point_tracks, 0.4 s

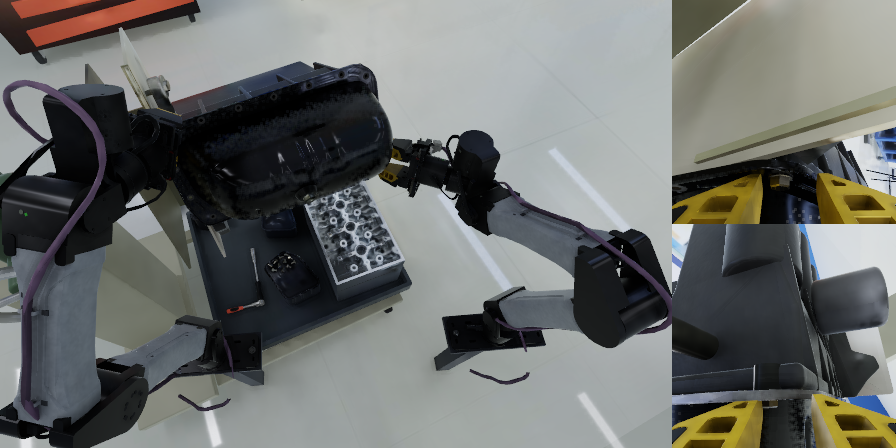R 89 -134 756, -91 -31 27, -11 83 55, 25. L -251 -135 569, 1 -51 86, 33 -81 -48, 28. Camera 1353, -2 -47 -88
0: (439.5, 173.5, 0.723)
1: (382.6, 146.9, 0.744)
2: (378.6, 167.5, 0.768)
10: (132.6, 164.8, 0.466)
11: (172.0, 120.2, 0.558)
12: (168.4, 149.3, 0.581)

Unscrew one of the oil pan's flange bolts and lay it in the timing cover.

0: (441.8, 169.7, 0.708)
1: (384.2, 141.1, 0.725)
2: (379.5, 161.8, 0.750)
10: (133.9, 164.2, 0.469)
11: (172.7, 122.0, 0.563)
12: (168.6, 150.9, 0.584)
